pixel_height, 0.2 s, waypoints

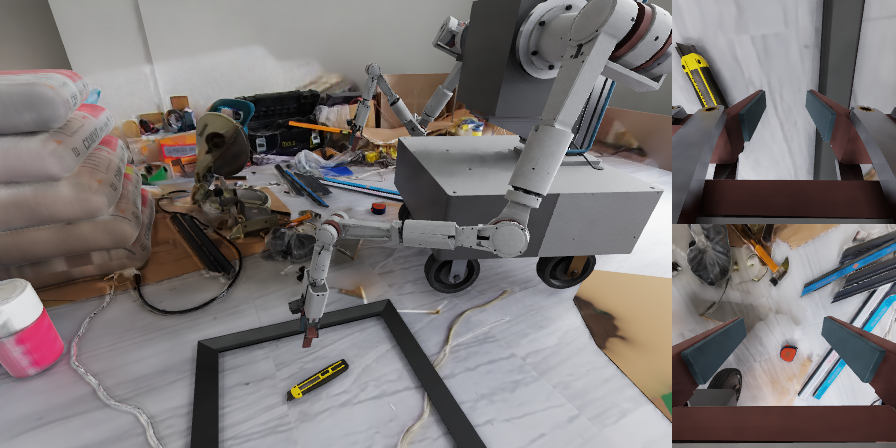R 68 412 1402, -26 97 -2, -8 0 100, 78. L -79 674 609, -19 98 3, -26 -8 96, 45. Camera 733, 0 49 87, 100 0 0

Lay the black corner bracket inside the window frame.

R351149321500500500500 L298307053504540512501
